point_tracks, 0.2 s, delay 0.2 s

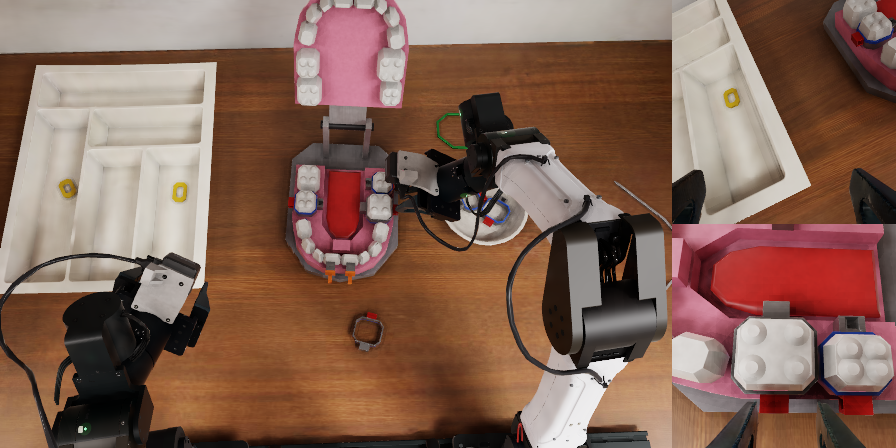R 110 -40 904, -63 22 74, 4 -95 32, 29. L -217 76 756, 14 -54 83, 91 40 11, 73. Camera 906, 1 -36 -93
0: (462.3, 178.8, 0.815)
1: (403.4, 213.9, 0.896)
2: (403.4, 185.8, 0.912)
10: (138.8, 343.4, 0.656)
11: (208.7, 293.2, 0.761)
12: (144.6, 266.5, 0.751)

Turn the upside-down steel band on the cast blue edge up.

0: (459.6, 184.4, 0.830)
1: (402.6, 221.5, 0.909)
2: (402.4, 193.7, 0.927)
10: (138.9, 343.3, 0.656)
11: (209.0, 293.3, 0.761)
12: (144.3, 266.3, 0.750)
